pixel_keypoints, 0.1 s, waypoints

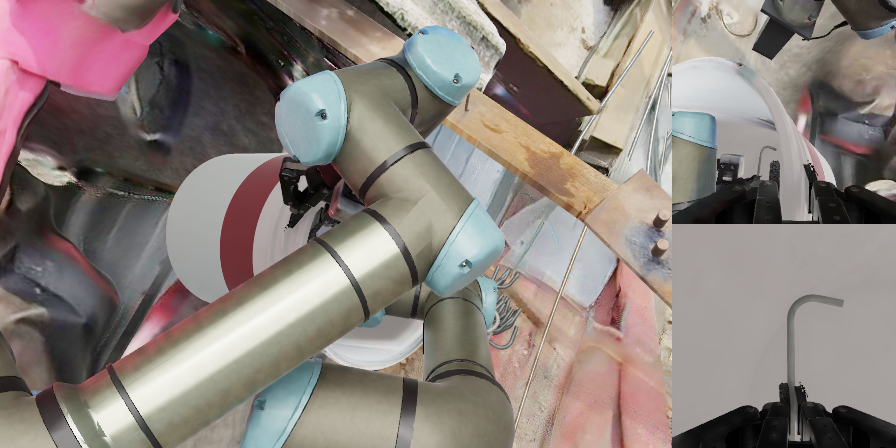R -102 59 1298, -59 24 77, -77 -46 -44, 7. L -39 -4 930, -45 47 76, -88 -37 -30, 21. Camera 1242, 0 -37 -93

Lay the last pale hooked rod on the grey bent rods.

R481527501445554500436547502 L511419500461491503475500497
